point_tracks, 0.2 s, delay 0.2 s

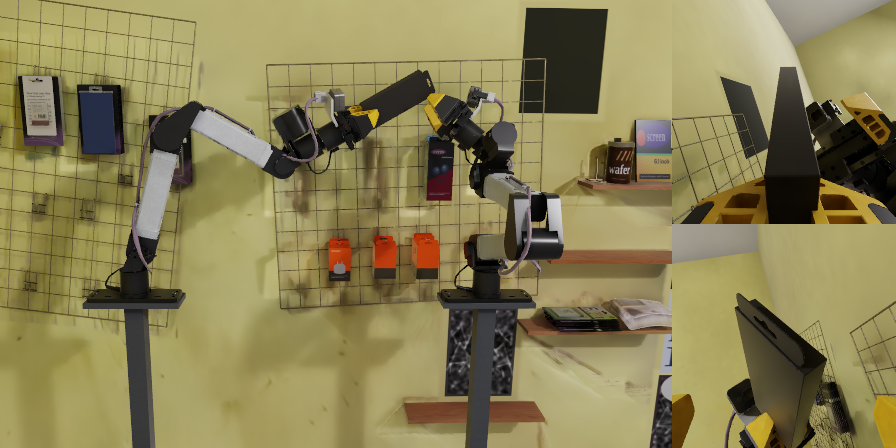R 218 -273 1431, -76 -65 9, 7 5 100, 93. L 83 -255 1430, 87 -49 0, 28 51 -81, 11. Camera 667, 1 -98 -21
0: (472.6, 137.8, 1.420)
1: (433.9, 98.2, 1.374)
2: (429.7, 110.2, 1.487)
10: (326.5, 138.3, 1.430)
11: (374.5, 114.8, 1.417)
12: (370.0, 109.9, 1.442)

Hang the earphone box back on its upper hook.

0: (472.6, 138.2, 1.419)
1: (433.9, 98.9, 1.371)
2: (428.6, 111.3, 1.484)
10: (326.4, 138.6, 1.432)
11: (371.5, 110.2, 1.419)
12: (372.8, 115.0, 1.441)
